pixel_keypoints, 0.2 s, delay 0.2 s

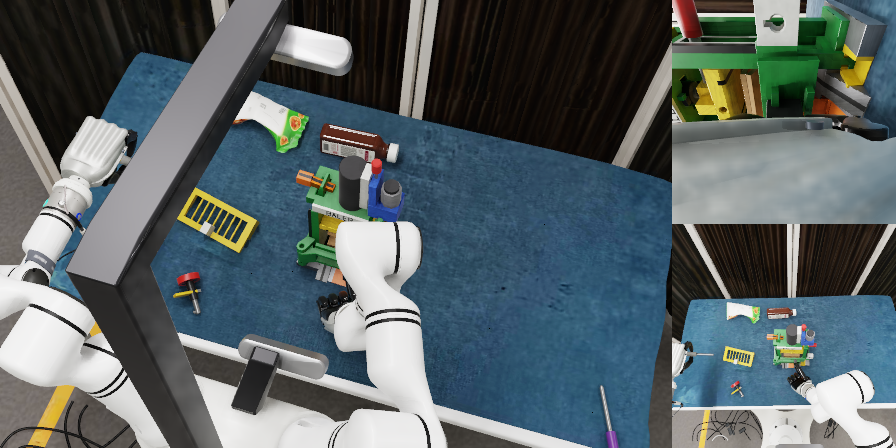R 21 91 1605, 8 -86 50, 0 50 86, 32, tips -14 76 140, -26 124 139, -27 81 80, -45 84 77, -63 89 72. L -356 -108 1500, 32 14 94, 35 -94 2, 14, tips 11 84 137, 24 117 135, 30 85 81, 49 88 78, 67 93 74. Camera 1502, 0 -50 -87

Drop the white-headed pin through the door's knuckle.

R507664500511568506511579494t500499500i500499500m500500500l500500500 L284397486325407487319421489i500500500r500500500
